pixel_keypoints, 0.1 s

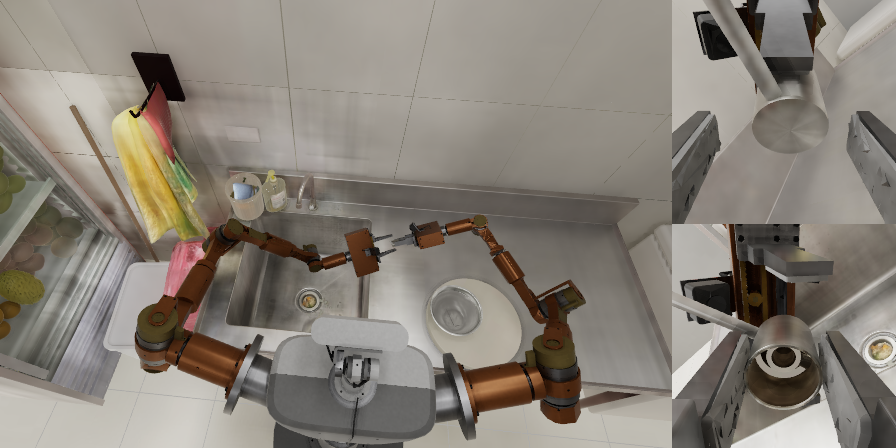R 221 64 1302, -94 26 21, 16 -23 96, 23. L 195 69 1312, 96 -29 4, 28 94 17, 45. Camera 1641, 2 -56 -83

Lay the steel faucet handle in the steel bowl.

R607514485574530501574527484 L522544500556540499552518501
